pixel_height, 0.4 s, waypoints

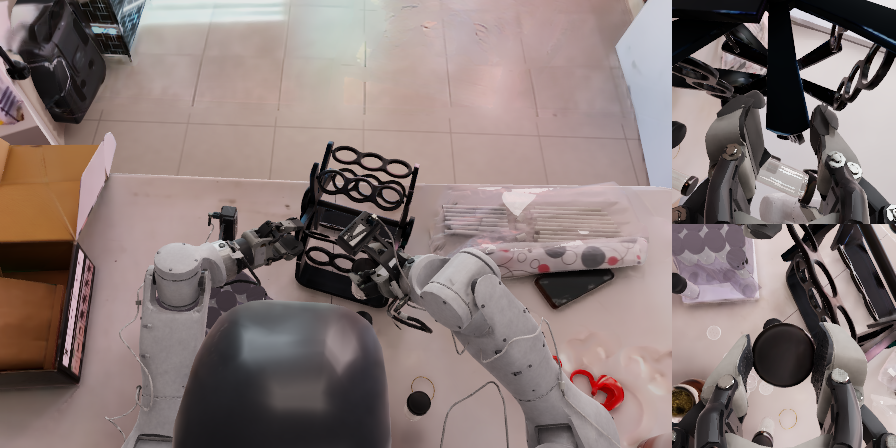R 64 907 417, -53 71 46, 67 1 75, 47. L -61 970 521, 79 31 54, 11 -92 36, 33. Camera 1241, 2 87 49, 100 -2 0

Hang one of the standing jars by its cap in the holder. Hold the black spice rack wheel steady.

R327222397501499500485 L295232271500500501483
